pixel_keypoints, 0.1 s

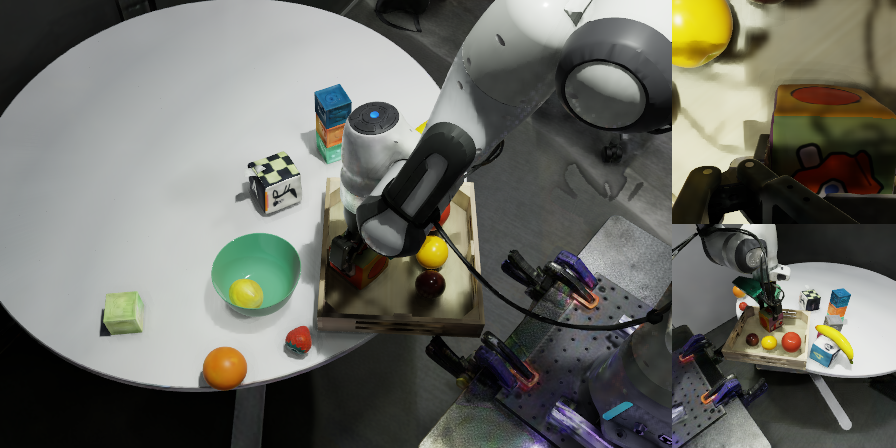R 48 51 1228, 0 57 82, -67 61 -42, 87. Camera 1110, 0 -56 -83

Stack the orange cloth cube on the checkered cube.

R527484510545513509503571509
